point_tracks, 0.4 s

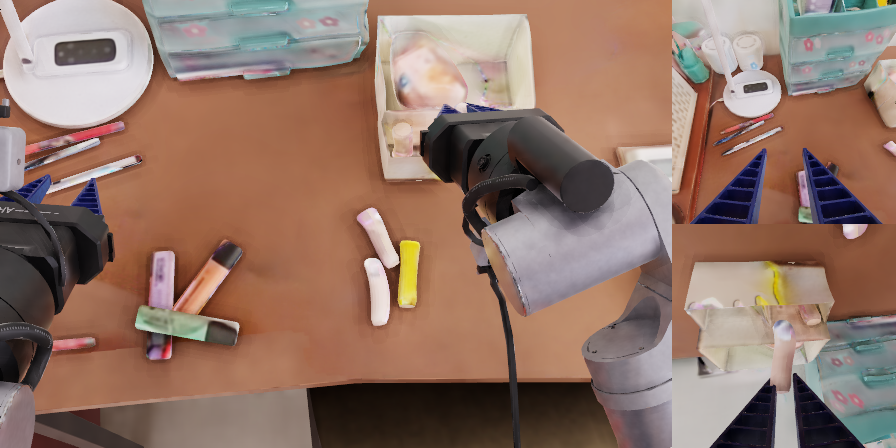R 117 -108 817, -16 -35 92, -99 9 -14, 17. L -223 -33 703, 6 -56 82, 100 7 -2, 37. Camera 873, 0 -34 -94
0: (499.4, 144.3, 0.707)
1: (475.4, 110.7, 0.820)
2: (438.5, 113.3, 0.815)
10: (13.4, 272.3, 0.604)
11: (101.5, 187.0, 0.703)
12: (33.9, 182.0, 0.704)

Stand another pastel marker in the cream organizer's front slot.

0: (500.3, 134.2, 0.708)
1: (475.8, 103.6, 0.821)
2: (444.4, 101.8, 0.816)
10: (13.3, 272.3, 0.604)
11: (100.8, 186.9, 0.703)
12: (34.4, 182.1, 0.704)
